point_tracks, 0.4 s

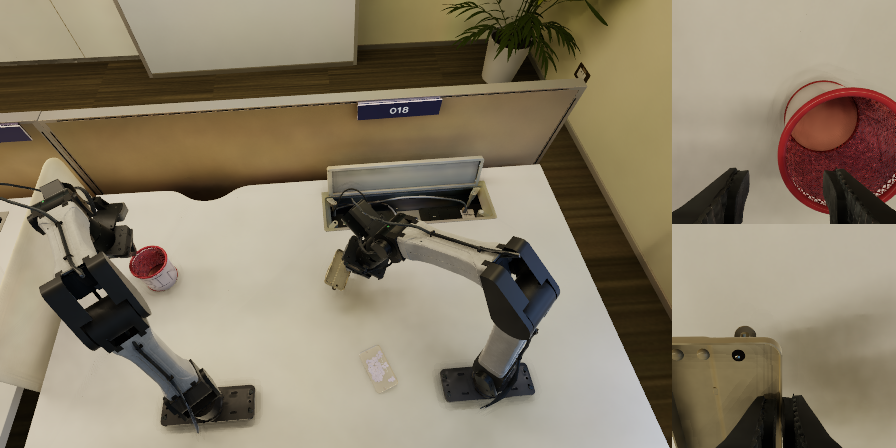R 41 108 975, -34 39 86, 87 47 13, 2. L -507 68 945, 1 36 93, 100 -7 2, 35. Camera 969, -1 -53 -84
0: (373.1, 251.9, 0.872)
1: (348.8, 265.8, 0.973)
2: (356.7, 270.0, 0.976)
10: (93.5, 235.6, 0.833)
11: (134.4, 251.7, 0.945)
12: (110.9, 253.2, 0.944)

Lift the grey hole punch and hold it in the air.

0: (372.9, 256.0, 0.887)
1: (349.7, 269.8, 0.989)
2: (356.7, 273.5, 0.991)
10: (93.5, 235.5, 0.833)
11: (134.4, 251.7, 0.945)
12: (110.9, 253.2, 0.944)
